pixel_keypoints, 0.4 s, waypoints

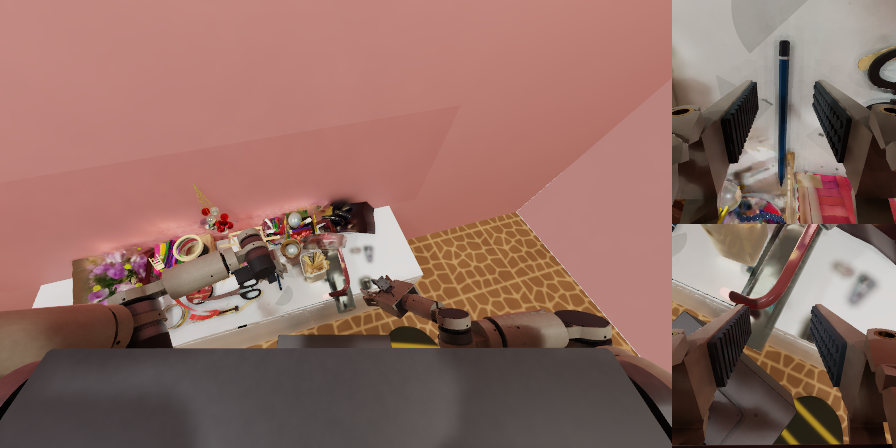R 105 198 719, -37 7 92, 76 -54 35, 40. L -222 200 848, 0 53 85, -93 31 -20, 37. Base. Head 0 58. Camera 878, 0 -53 -85

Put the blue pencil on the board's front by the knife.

R556607500525605498541584502 L434561502435582503448576500 B500500500
